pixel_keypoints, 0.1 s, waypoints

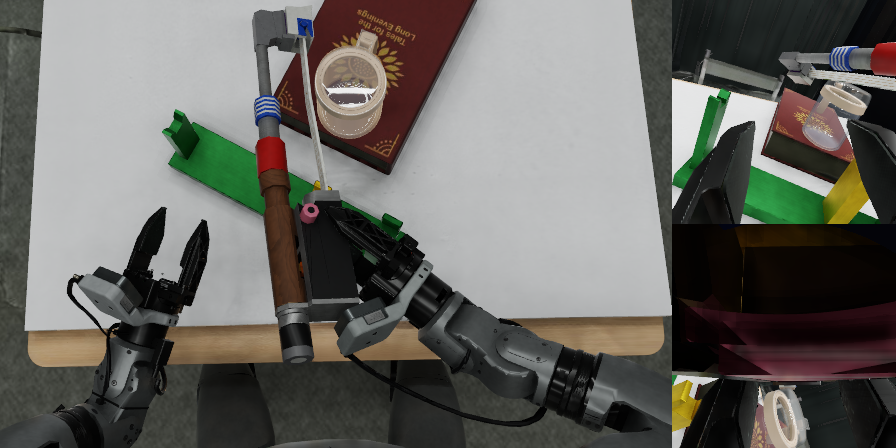R -7 2 736, -79 -60 9, 28 -49 -83, 40. L -165 0 805, 32 -95 7, 85 25 -47, 52. Camera 952, 0 -18 -98

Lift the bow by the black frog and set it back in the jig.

R585600490477509468479497511 L309661500371512502322488498
